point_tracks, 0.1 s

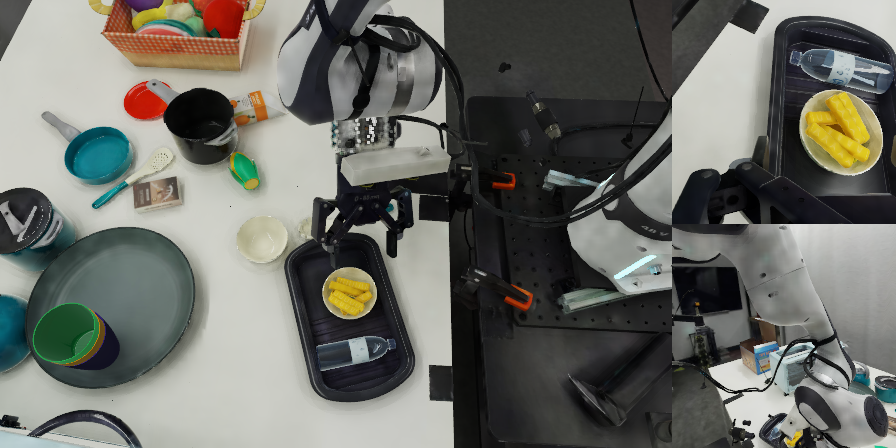R 42 56 716, 3 94 33, -92 15 -35, 88. Camera 741, 0 -45 -90
0: (363.0, 183.1, 0.677)
1: (396.4, 255.7, 0.735)
2: (330.2, 268.9, 0.697)

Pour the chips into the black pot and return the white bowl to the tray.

0: (359.8, 181.0, 0.678)
1: (392.3, 255.5, 0.733)
2: (325.8, 267.0, 0.694)
